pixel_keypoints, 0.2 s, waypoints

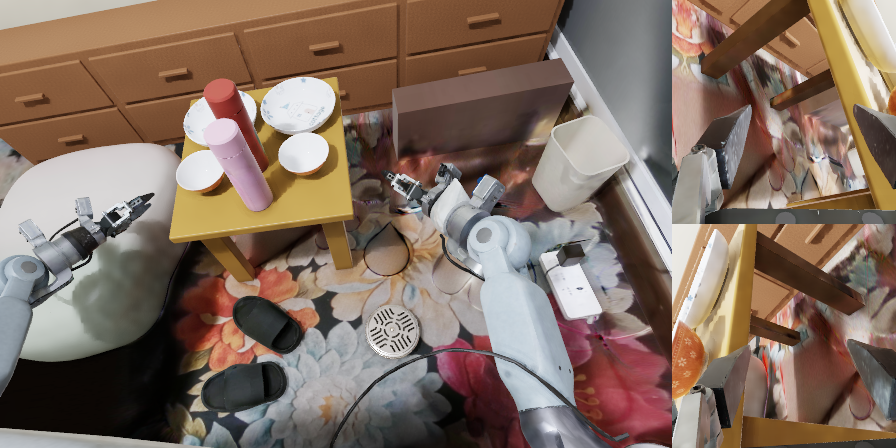R 127 -99 872, -48 -45 76, 71 31 63, 66. L -444 -55 944, 59 -56 58, 49 -32 -81, 67. Camera 1052, -13 -50 -85

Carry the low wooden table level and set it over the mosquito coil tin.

R576444531531397520549423521 L275491515318434508320456505
